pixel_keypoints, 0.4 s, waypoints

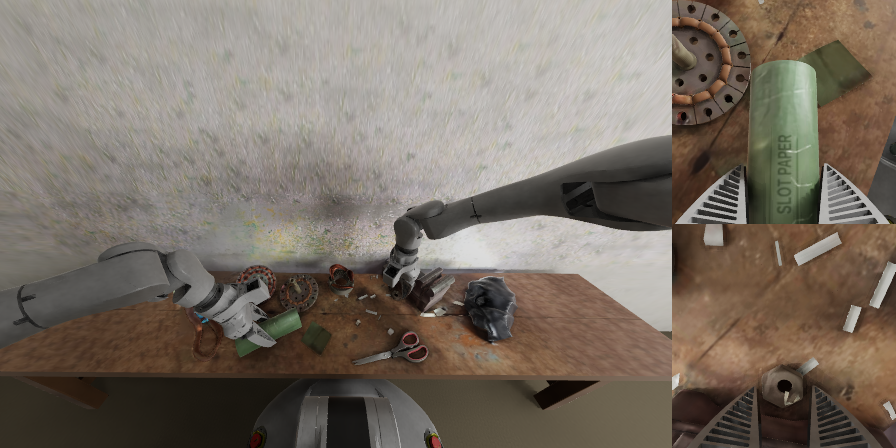R 238 259 725, 10 78 62, -71 -38 59, 45. L -206 326 573, 31 69 65, 45 50 -74, 65. Base. Camera 638, 0 -84 -54

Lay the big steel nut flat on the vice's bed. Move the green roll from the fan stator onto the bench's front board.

R565572501570611496553593506 L406639506431683502429647495 B500500500
